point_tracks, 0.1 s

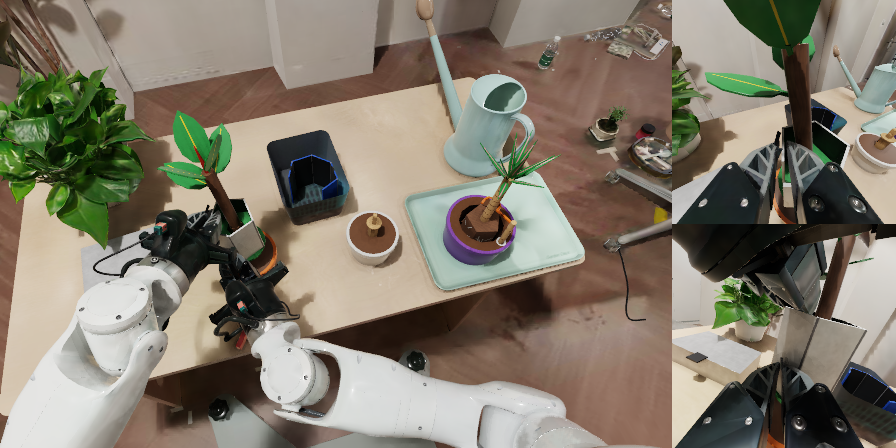R -188 59 733, -55 -65 52, 78 -62 6, 0. L -209 -11 698, 20 -55 81, 98 17 -12, 8. Camera 817, 0 -49 -87
0: (261.1, 309.1, 0.671)
1: (225.5, 261.1, 0.732)
2: (234.5, 254.1, 0.733)
10: (175.8, 261.3, 0.600)
11: (220.0, 218.6, 0.696)
12: (204.3, 215.8, 0.700)

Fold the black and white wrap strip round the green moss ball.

0: (261.2, 308.6, 0.670)
1: (225.8, 260.4, 0.732)
2: (234.8, 253.4, 0.733)
10: (171.5, 263.1, 0.593)
11: (219.3, 219.9, 0.688)
12: (197.9, 216.1, 0.692)
